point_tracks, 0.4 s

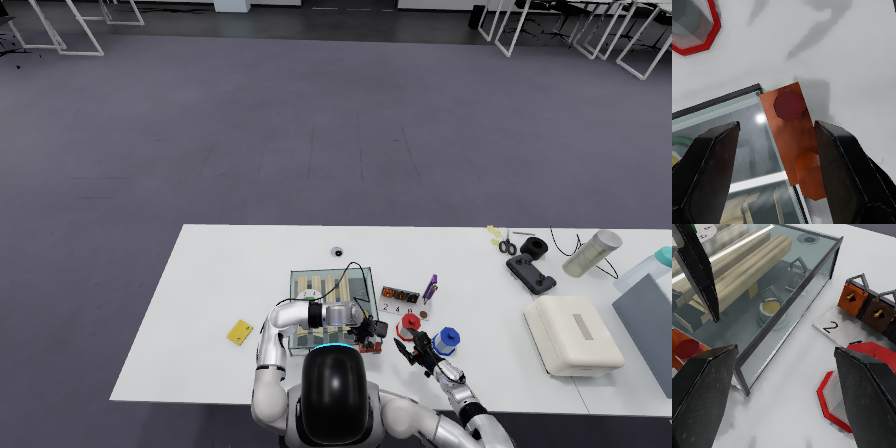R 199 329 884, -51 -33 79, 84 -41 37, 49. L 113 347 898, 46 65 60, -26 75 -62, 40. Camera 1027, 2 -65 -76
0: (434.6, 364.2, 0.789)
1: (394.3, 342.1, 0.872)
2: (412.0, 329.3, 0.897)
10: (356.9, 321.5, 0.826)
11: (371.8, 349.8, 0.880)
12: (375.3, 330.3, 0.916)

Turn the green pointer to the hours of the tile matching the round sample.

0: (434.7, 364.2, 0.789)
1: (394.1, 342.2, 0.871)
2: (412.1, 329.2, 0.897)
10: (354.6, 319.3, 0.814)
11: (369.7, 349.1, 0.865)
12: (373.7, 329.4, 0.903)
